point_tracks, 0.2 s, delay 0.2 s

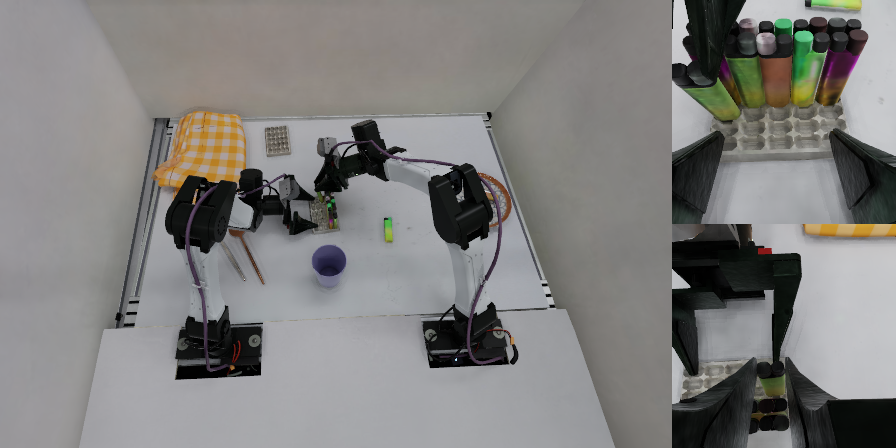R -52 -112 985, -94 24 25, -10 -88 46, 22. L -69 -39 1025, 97 -4 22, 14 88 -46, 90. Camera 917, 2 -47 -88
0: (358.0, 172.7, 0.954)
1: (318.0, 190.6, 0.975)
2: (316.9, 178.3, 0.994)
10: (271.1, 211.8, 0.999)
11: (314.7, 227.2, 1.000)
12: (310.7, 194.9, 1.051)

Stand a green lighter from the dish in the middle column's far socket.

0: (357.9, 173.4, 0.953)
1: (318.0, 193.1, 0.972)
2: (316.7, 177.1, 0.997)
10: (271.3, 213.9, 1.002)
11: (314.8, 229.0, 1.007)
12: (310.2, 197.5, 1.059)
